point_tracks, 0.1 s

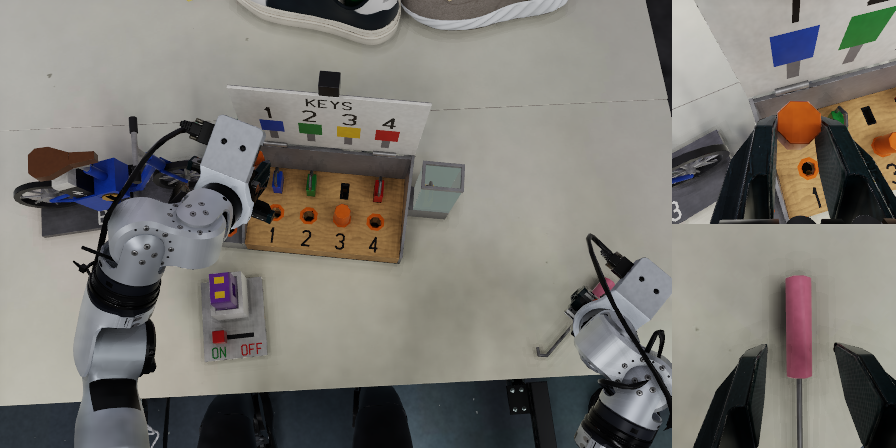R 340 107 792, 34 -13 93, 73 67 -17, 39. L -95 -72 713, 25 -50 83, 93 36 -6, 20. Camera 835, 0 -27 -96
0: (603.1, 333.6, 0.680)
1: (578.2, 290.7, 0.797)
2: (614.4, 321.9, 0.787)
10: (213.4, 211.7, 0.613)
11: (271.1, 168.6, 0.712)
12: (240.1, 156.6, 0.714)

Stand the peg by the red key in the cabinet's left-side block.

0: (603.0, 333.6, 0.680)
1: (577.7, 290.3, 0.797)
2: (614.6, 322.1, 0.787)
10: (187.4, 216.2, 0.625)
11: (241.4, 172.6, 0.726)
12: (226.1, 166.5, 0.727)
